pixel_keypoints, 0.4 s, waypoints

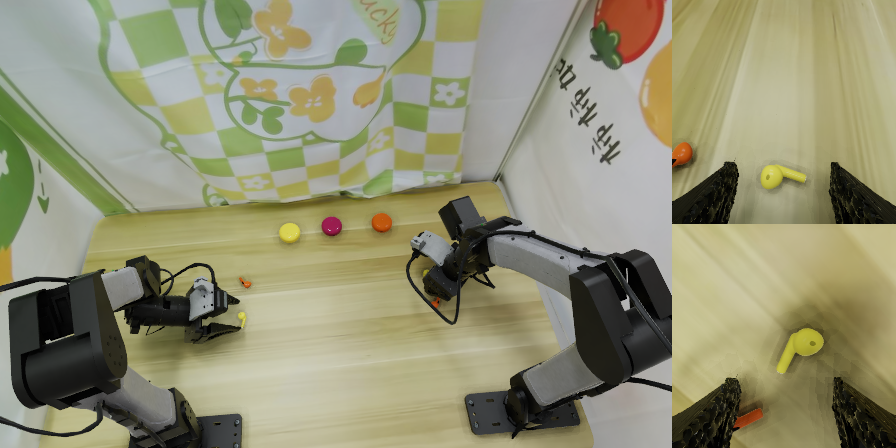R 219 126 901, -20 43 88, 64 -62 45, 57. L -209 186 847, 81 18 55, 16 84 -52, 57. Camera 855, -1 -53 -85

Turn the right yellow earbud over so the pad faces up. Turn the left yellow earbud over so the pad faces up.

R640542500593585491604537498 L338630500399664499398610500
